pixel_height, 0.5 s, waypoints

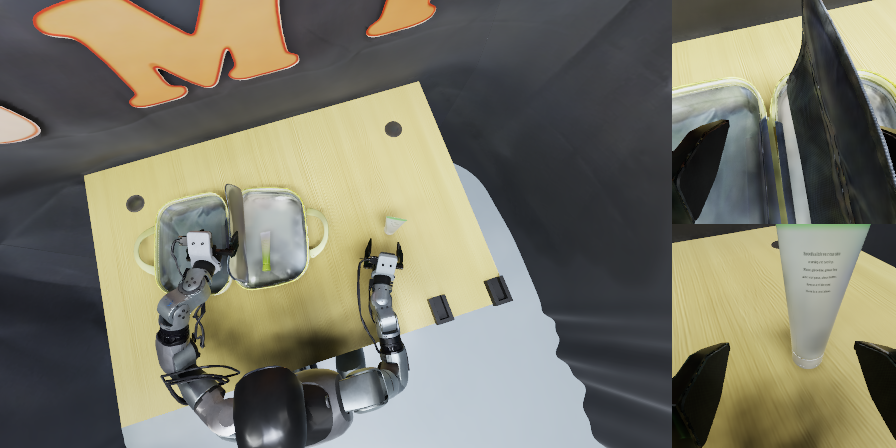R 138 963 154, 13 29 95, 99 3 -15, 75. L -300 825 159, 6 55 83, 100 -1 -6, 82. Camera 1057, 0 98 22, 100 0 0

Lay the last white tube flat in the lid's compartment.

R390244062518506493507 L219234233500500500499
